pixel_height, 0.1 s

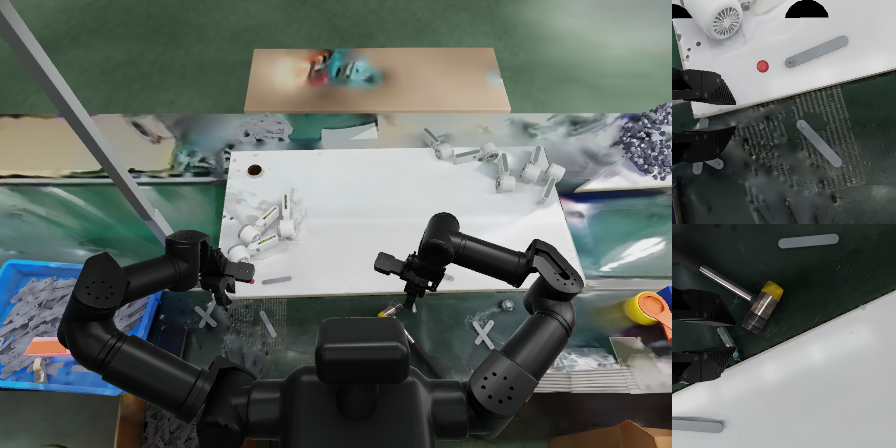R 217 1186 449, 0 100 1, 39 0 92, 27. L -336 1188 462, 0 100 1, -21 1 -98, 28. Camera 1222, -1 86 52, 100 1 0

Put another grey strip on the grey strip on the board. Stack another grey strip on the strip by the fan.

R401304035500500500501 L220300034499509500501
